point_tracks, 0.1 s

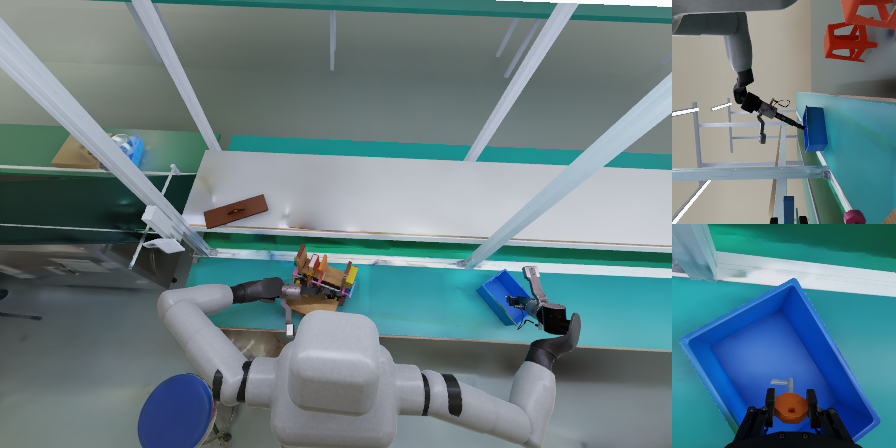R 700 291 1099, 16 1 99, 99 -5 -16, 30. L 6 259 1028, 100 6 -5, 1 50 87, 20. Camera 1196, 2 -49 -87
0: (531.1, 307.1, 0.980)
1: (508.1, 298.6, 1.103)
2: (522.0, 298.4, 1.095)
10: (305.3, 292.3, 1.034)
11: (337.8, 296.3, 1.045)
12: (337.7, 293.3, 1.011)

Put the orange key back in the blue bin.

0: (528.8, 305.8, 0.994)
1: (510.3, 297.5, 1.114)
2: (515.9, 297.5, 1.111)
10: (305.2, 292.3, 1.034)
11: (337.8, 296.3, 1.045)
12: (337.7, 293.2, 1.011)
